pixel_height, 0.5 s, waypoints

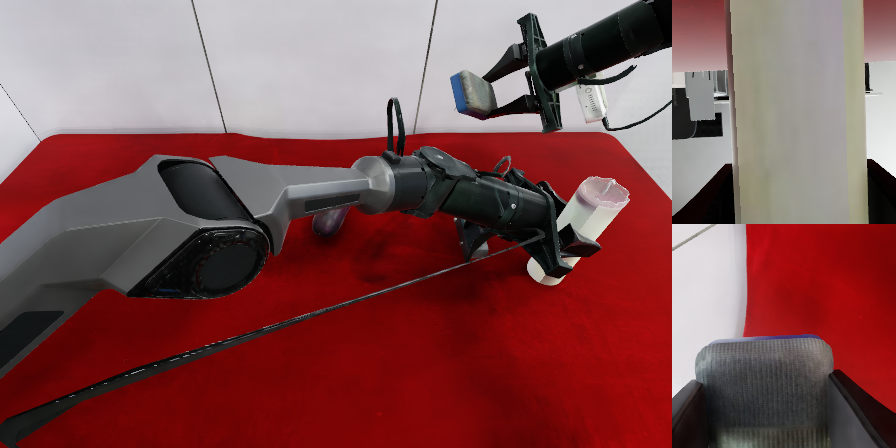R 244 281 529, -57 69 44, 20 64 -75, 47. L 308 352 309, 93 36 -2, 3 -1 100, 48. Camera 441, 0 74 68, 100 0 0

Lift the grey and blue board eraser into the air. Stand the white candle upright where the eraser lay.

R493096159500500500456 L577235087500501501537
